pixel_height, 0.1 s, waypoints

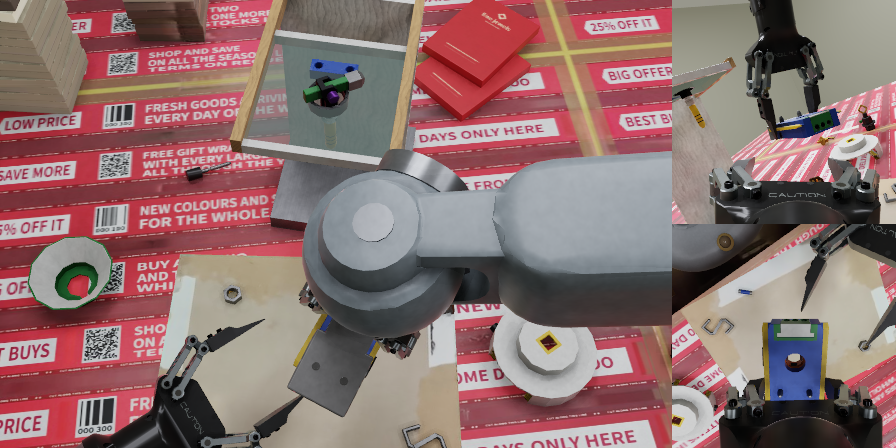R 18 660 282, -4 96 27, -88 -17 45, 64. L -54 679 253, 81 5 58, 51 43 -74, 81. Camera 840, 0 86 51, 100 0 0

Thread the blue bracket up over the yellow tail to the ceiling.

R366312194501514503485 L295366171498496484499
